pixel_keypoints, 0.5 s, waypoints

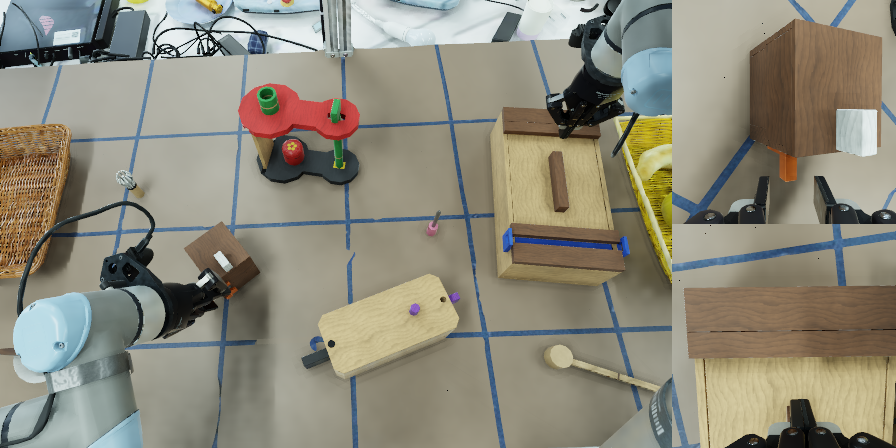R 423 -172 797, 5 41 91, 99 7 -8, 3. L -205 126 743, 31 4 95, 67 -71 -19, 34. Camera 817, -4 -41 -91

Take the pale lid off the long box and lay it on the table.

R749317549714380542724380542 L335624500390594500373623499
